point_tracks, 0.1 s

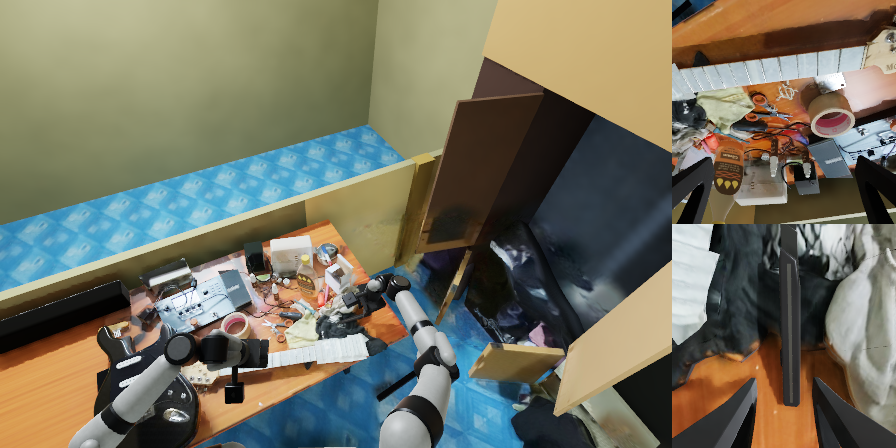R 98 308 1238, -26 75 61, -42 -66 63, 35. L -239 350 927, -2 41 91, -100 1 -3, 89. Camera 1179, 1 -68 -73
0: (374.7, 289.2, 1.165)
1: (367.4, 317.0, 1.221)
2: (360.1, 304.5, 1.255)
10: (235.2, 352.1, 0.818)
11: (225.3, 356.2, 0.925)
12: (266.6, 355.2, 0.928)

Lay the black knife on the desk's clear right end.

0: (374.1, 288.9, 1.164)
1: (366.7, 316.3, 1.222)
2: (359.5, 303.9, 1.255)
